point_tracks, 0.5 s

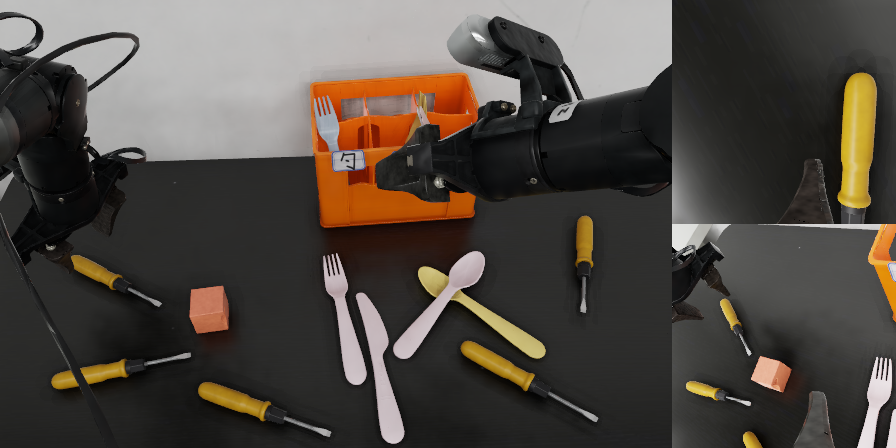R 66 -43 483, -63 6 77, 77 -4 64, 57. L -283 22 649, -18 57 80, 49 -66 57, 52. Camera 557, -4 -66 -75
0: (547.5, 149.4, 0.391)
1: (382.0, 171.9, 0.459)
2: (445.6, 173.2, 0.508)
10: (59.9, 175.2, 0.552)
11: (104.8, 222.3, 0.670)
12: (56.7, 266.4, 0.628)

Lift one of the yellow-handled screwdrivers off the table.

0: (547.1, 149.4, 0.391)
1: (381.9, 172.0, 0.459)
2: (444.7, 173.3, 0.507)
10: (72.5, 209.4, 0.598)
11: (109.8, 250.3, 0.712)
12: (71.5, 287.1, 0.677)
